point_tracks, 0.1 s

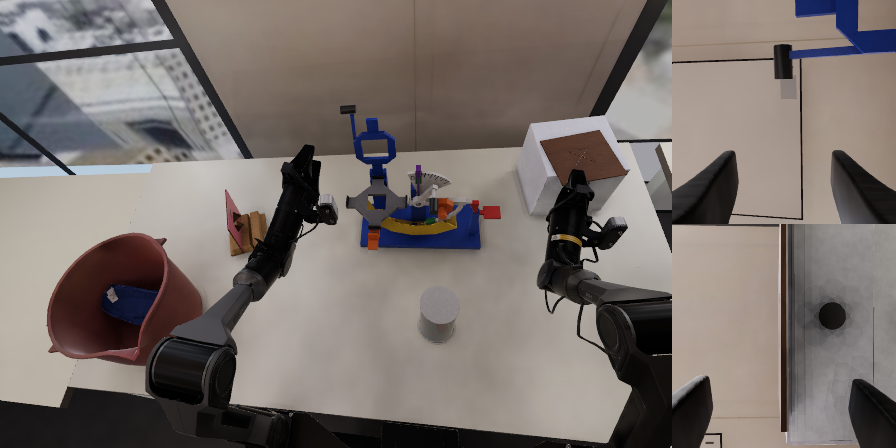R 497 -78 799, 37 -82 44, 17 53 83, 70. L -49 -131 767, 31 -90 31, 18 38 91, 52. Camera 892, -18 -51 -84
0: (565.7, 234.3, 0.746)
1: (579.4, 173.5, 0.761)
2: (564.3, 199.6, 0.837)
10: (291.1, 211.7, 0.730)
11: (315.9, 168.2, 0.800)
12: (307.3, 149.2, 0.734)

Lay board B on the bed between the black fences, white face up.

0: (563.2, 229.6, 0.758)
1: (576.3, 172.6, 0.778)
2: (565.3, 192.4, 0.837)
10: (291.1, 211.6, 0.730)
11: (315.9, 168.0, 0.799)
12: (307.3, 149.1, 0.734)
